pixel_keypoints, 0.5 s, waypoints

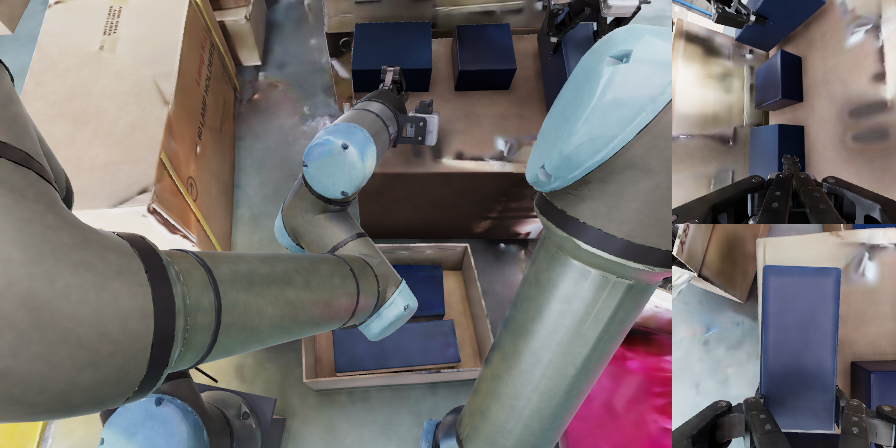R 431 -323 787, 9 42 91, -99 -5 12, 57. L 109 -213 722, 36 -48 80, 2 86 51, 0. Camera 1058, -9 -41 -91

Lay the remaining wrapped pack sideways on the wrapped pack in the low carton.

R767143487747230493725230487 L546340498564320500565302500
